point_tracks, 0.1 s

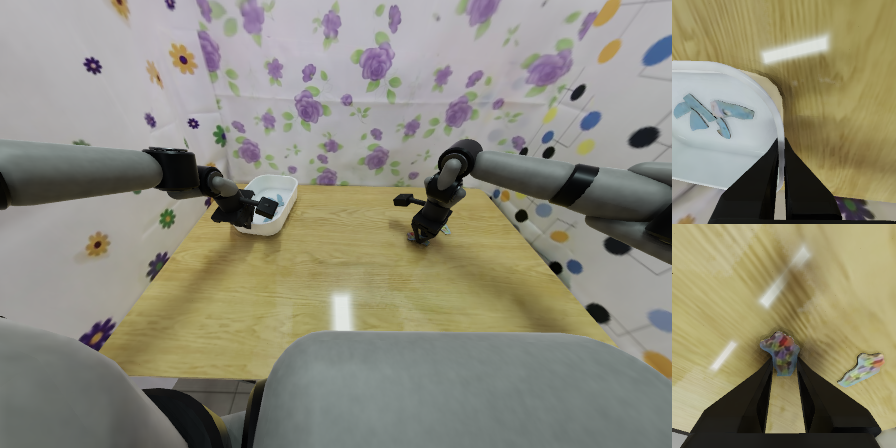R 253 39 554, 0 71 71, 70 -50 50, 29. L -249 4 531, 1 58 81, -16 80 -58, 5. Base. Camera 436, 1 -70 -71
0: (437.7, 205.5, 0.469)
1: (418.0, 241.7, 0.541)
2: (425.9, 232.7, 0.566)
10: (227.3, 195.1, 0.434)
11: (245.9, 228.8, 0.524)
12: (249.7, 221.7, 0.538)
base: (0.000, 0.000, 0.000)

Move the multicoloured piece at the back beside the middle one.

0: (437.1, 205.2, 0.470)
1: (419.8, 238.3, 0.551)
2: (423.0, 234.7, 0.561)
10: (227.8, 194.3, 0.434)
11: (246.6, 227.4, 0.526)
12: (249.7, 221.7, 0.537)
